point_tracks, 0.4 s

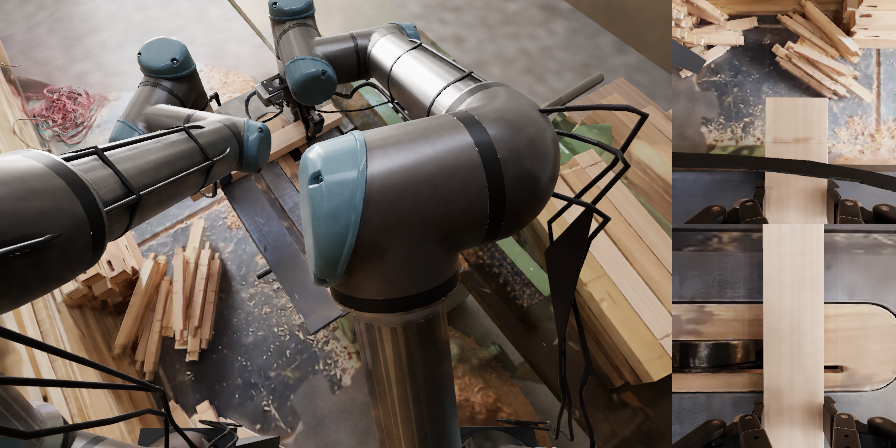R -72 -219 923, 0 44 90, -55 -75 37, 48. L -252 -110 874, 1 44 90, -56 -74 37, 48. Camera 755, -1 -44 -90
0: (300.4, 90.0, 0.815)
1: (312.6, 138.5, 0.911)
2: (297.1, 119.1, 0.936)
10: (203.2, 138.5, 0.766)
11: (213.1, 162.7, 0.886)
12: (227.2, 184.4, 0.861)

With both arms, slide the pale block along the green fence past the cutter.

0: (292.5, 82.4, 0.829)
1: (300.7, 125.4, 0.931)
2: (294.6, 117.7, 0.941)
10: (195.9, 129.4, 0.779)
11: (210.5, 160.8, 0.892)
12: (216.1, 169.6, 0.881)
